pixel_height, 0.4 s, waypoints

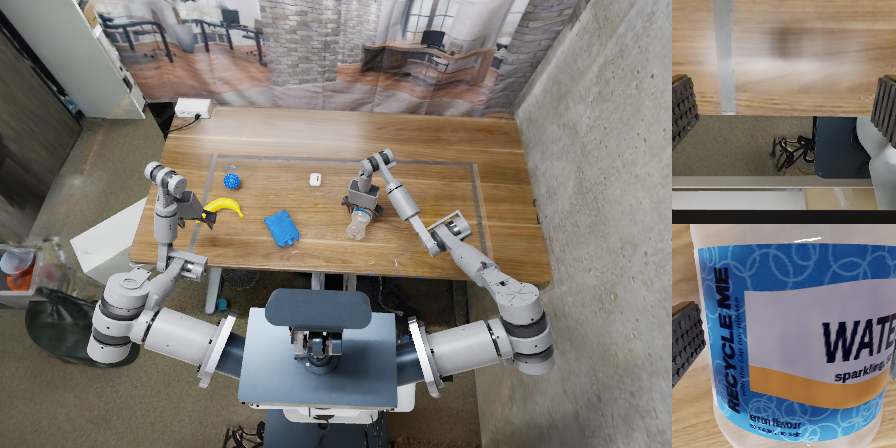R 104 1236 677, 3 100 8, 94 0 -33, 78. L -435 1101 556, 1 100 4, 100 -1 -3, 81. Camera 1259, 1 89 46, 100 -1 0

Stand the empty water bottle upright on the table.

R363213023500500499490
